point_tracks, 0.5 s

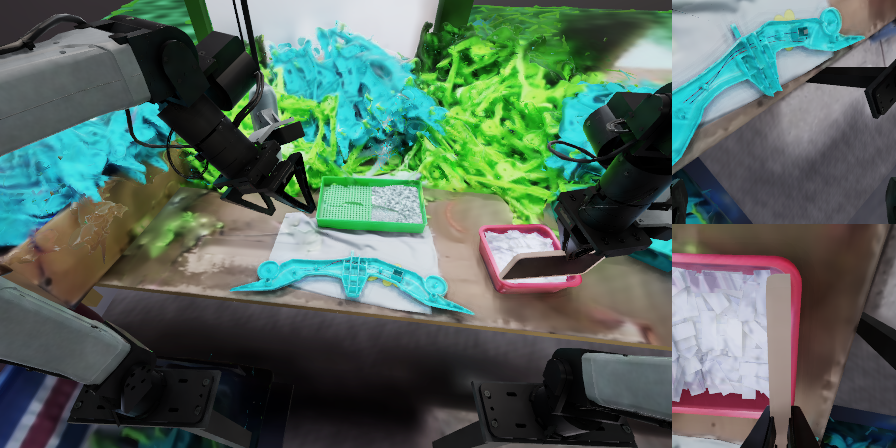R 370 42 485, 14 60 79, 8 79 -61, 9. L -75 -28 459, 57 61 55, 70 0 -72, 97. Camera 553, -1 -64 -76
0: (616.4, 200.3, 0.391)
1: (567.4, 243.4, 0.494)
2: (577.4, 258.7, 0.476)
10: (222.9, 144.8, 0.393)
11: (310.8, 203.4, 0.417)
12: (264.6, 206.9, 0.502)

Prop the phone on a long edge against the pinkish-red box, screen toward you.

0: (621.0, 214.9, 0.400)
1: (580.9, 268.2, 0.488)
2: (589.2, 278.3, 0.473)
10: (223.0, 144.7, 0.393)
11: (311.0, 203.4, 0.417)
12: (264.5, 206.8, 0.502)
